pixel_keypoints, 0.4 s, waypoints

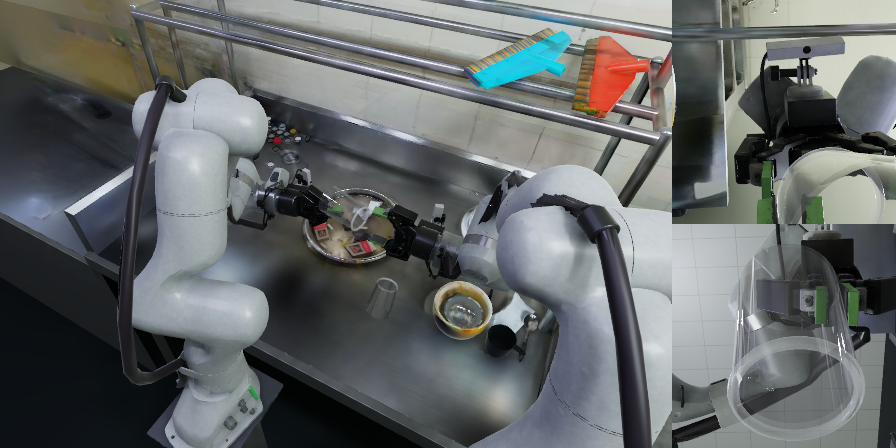R 90 0 1043, -87 -34 36, 0 72 69, 87. L 6 -33 1127, 94 19 -27, -5 -74 -67, 12. Camera 984, 0 -73 -69

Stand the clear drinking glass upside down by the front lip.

R578525506 L461470499502478502502486495
